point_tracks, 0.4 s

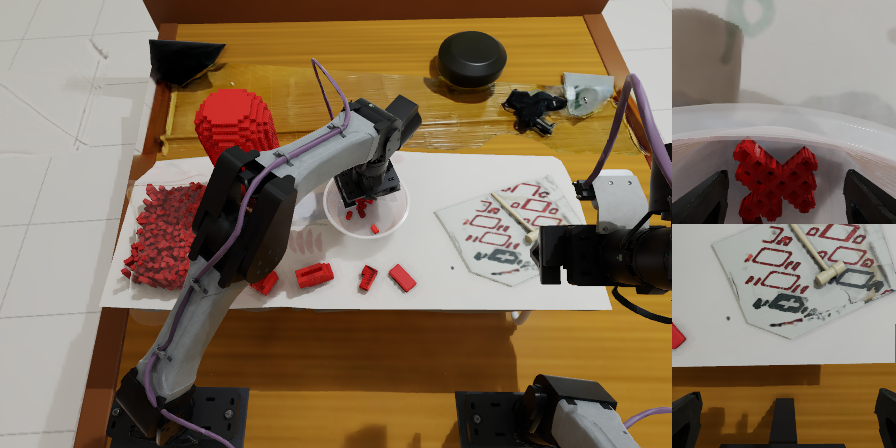R 309 38 504, 3 4 100, 100 0 -3, 89. L 58 -57 788, 0 32 95, 94 -33 11, 58. Camera 700, -4 -44 -89
0: (643.8, 257.4, 0.384)
1: (531.1, 253.3, 0.506)
2: (616.4, 253.4, 0.503)
10: (369.3, 168.7, 0.674)
11: (382.6, 189.8, 0.792)
12: (346.8, 202.1, 0.783)

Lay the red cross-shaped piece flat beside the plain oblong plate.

0: (643.8, 257.5, 0.384)
1: (531.0, 253.3, 0.506)
2: (616.5, 253.4, 0.502)
10: (368.8, 169.7, 0.677)
11: (381.4, 191.0, 0.795)
12: (345.5, 203.0, 0.786)
